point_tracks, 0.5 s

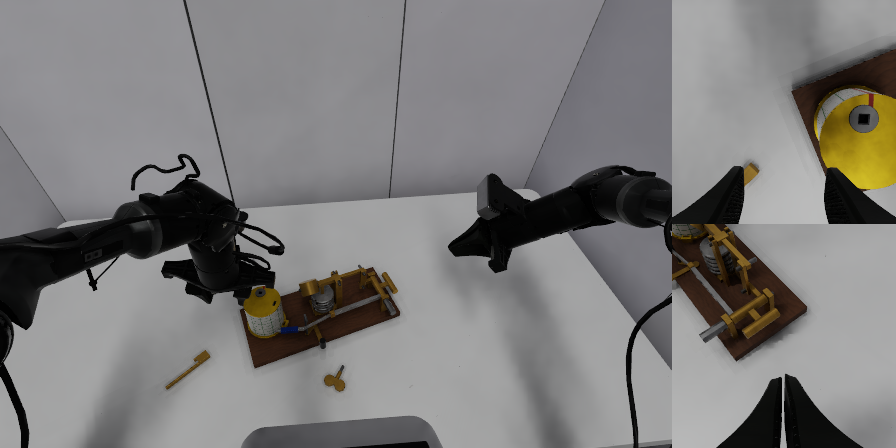R 206 40 656, -68 36 64, 30 -66 69, 0. L -179 116 630, -11 60 79, 99 12 4, 44. Camera 635, -1 -73 -69
0: (528.8, 221.9, 0.579)
1: (457.5, 251.8, 0.649)
2: (458.4, 243.6, 0.663)
10: (215.5, 256.1, 0.535)
11: (245.7, 297.5, 0.632)
12: (206.2, 293.3, 0.629)

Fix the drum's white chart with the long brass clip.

0: (528.8, 222.0, 0.579)
1: (457.5, 251.9, 0.649)
2: (458.5, 243.6, 0.663)
10: (180.0, 286.9, 0.555)
11: (210.3, 341.4, 0.625)
12: (190.8, 321.1, 0.652)
